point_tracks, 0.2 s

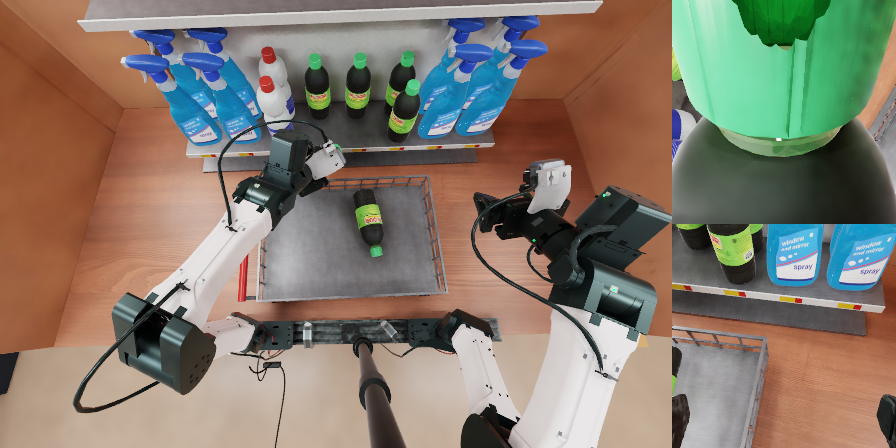R 321 -56 516, -13 -59 80, 99 -16 4, 93. L -56 -152 655, 24 -46 85, 48 82 31, 64. Camera 792, -1 -30 -95
0: (549.2, 233.2, 0.421)
1: (473.6, 199.3, 0.514)
2: (529.6, 190.3, 0.519)
10: (295.0, 177.2, 0.552)
11: (321.5, 176.8, 0.668)
12: (304.3, 146.3, 0.642)

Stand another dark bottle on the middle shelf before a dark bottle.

0: (549.2, 233.2, 0.421)
1: (473.5, 199.4, 0.514)
2: (529.7, 190.3, 0.519)
10: (298.1, 165.8, 0.555)
11: (322.1, 153.7, 0.656)
12: (310.0, 140.1, 0.644)
